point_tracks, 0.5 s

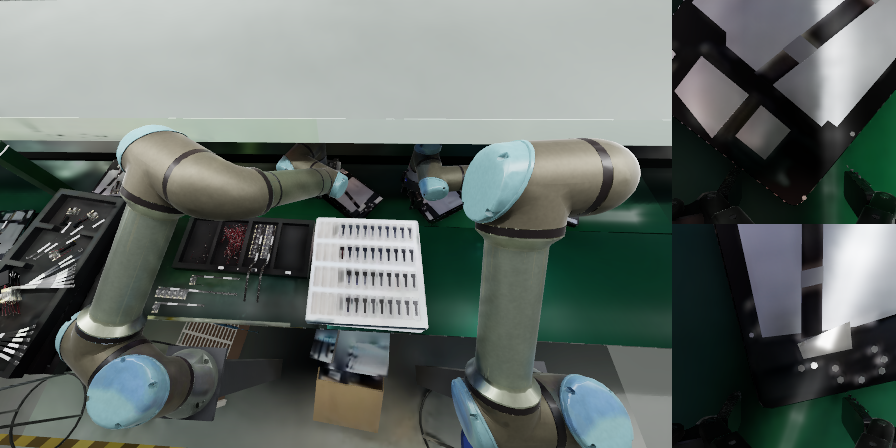R 291 -98 1061, 4 46 89, 24 86 -46, 82. L -64 -143 1097, 4 47 88, -9 88 -46, 82. Camera 907, -3 -46 -89
0: (414.3, 182.1, 0.954)
1: (403.1, 189.9, 1.084)
2: (412.3, 210.4, 1.038)
10: (317.8, 171.4, 0.992)
11: (319.2, 200.1, 1.074)
12: (322.2, 180.2, 1.121)

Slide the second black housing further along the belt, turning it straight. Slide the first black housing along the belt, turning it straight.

0: (418.4, 184.7, 0.964)
1: (406.7, 192.4, 1.093)
2: (416.3, 212.7, 1.046)
10: (322.1, 173.2, 1.007)
11: (323.2, 201.4, 1.089)
12: (325.9, 181.7, 1.136)
